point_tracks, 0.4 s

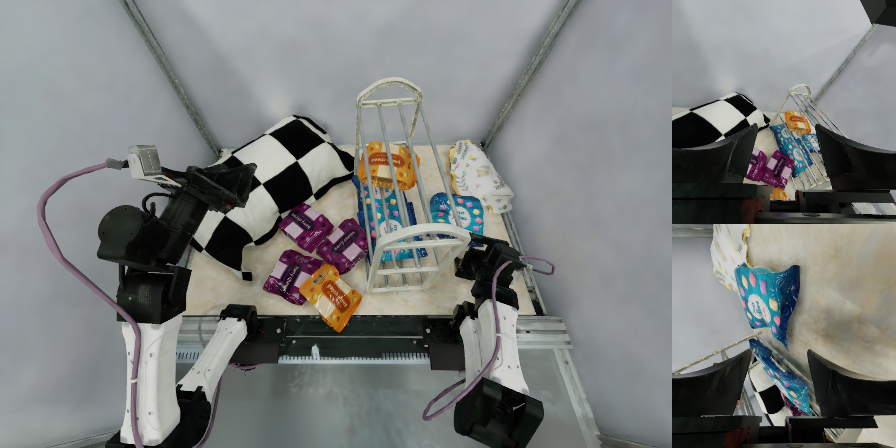R 400 70 836, 26 -36 90, -15 90 41, 90. L -194 -106 503, 35 -89 28, 79 12 -60, 90. Camera 856, -4 -49 -87
0: (471.7, 265.7, 0.729)
1: (470.2, 230.6, 0.814)
2: (458.1, 261.2, 0.858)
10: (201.8, 224.9, 0.470)
11: (250.3, 167.5, 0.470)
12: (217.7, 168.1, 0.537)

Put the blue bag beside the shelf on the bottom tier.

0: (471.8, 263.8, 0.728)
1: (471.5, 227.8, 0.808)
2: (458.8, 257.9, 0.858)
10: (201.7, 224.9, 0.470)
11: (250.2, 167.5, 0.470)
12: (217.6, 168.0, 0.536)
